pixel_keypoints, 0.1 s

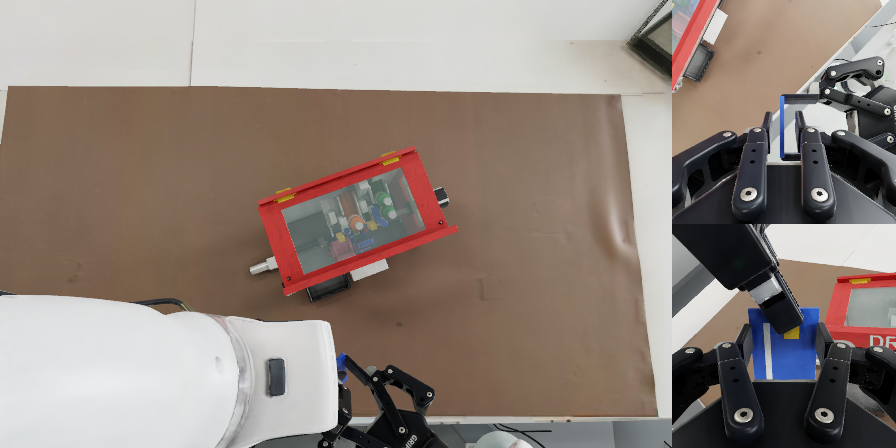R -4 183 428, -70 -51 49, 71 -54 45, 53. L -10 165 414, 40 31 86, 70 51 -50, 24. Camera 890, 2 -14 -99

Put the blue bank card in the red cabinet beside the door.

R580860500487751522507720480 L431731506502739508479703502
